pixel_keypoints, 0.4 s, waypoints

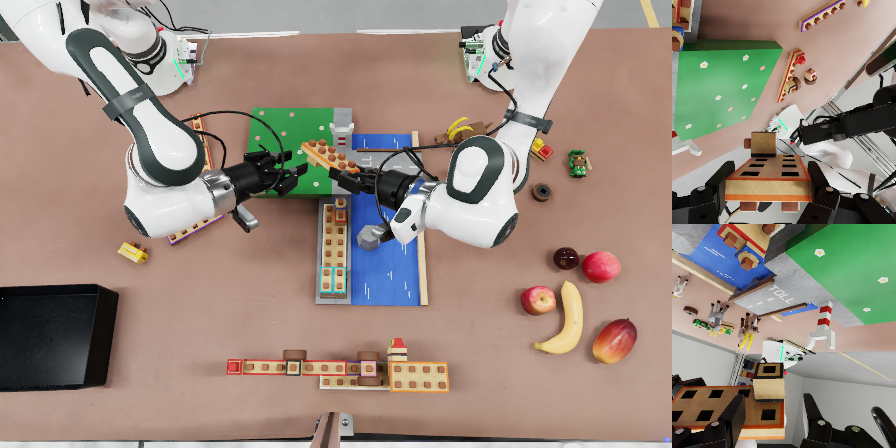R -90 -138 894, 72 -38 57, -67 -58 46, 52. L 15 -113 861, -74 -35 58, -66 19 -72, 64. Camera 1047, -2 -33 -94

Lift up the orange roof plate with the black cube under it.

R433427525487416522465390524 L551444497500421515513419481
